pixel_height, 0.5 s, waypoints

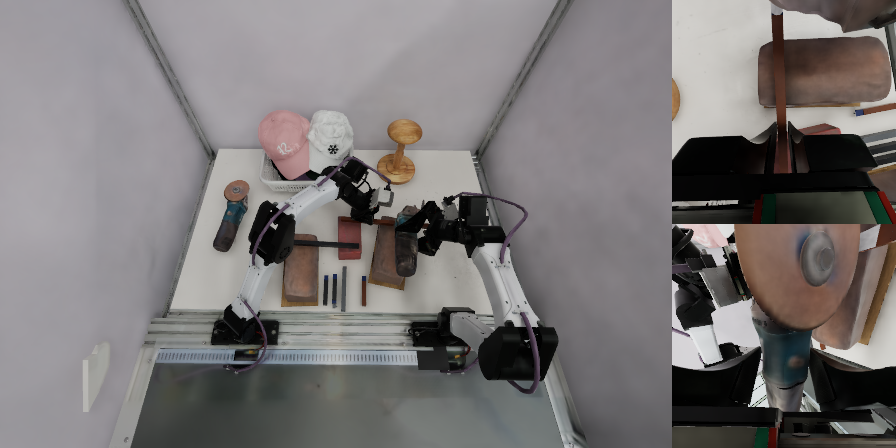R 193 756 409, -67 59 46, 50 81 -30, 70. L 111 867 531, 71 68 -16, -21 -2 -98, 14. Camera 964, -1 86 51, 100 1 0

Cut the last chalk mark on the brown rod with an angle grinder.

R406232211505500500459 L371221090501500501486
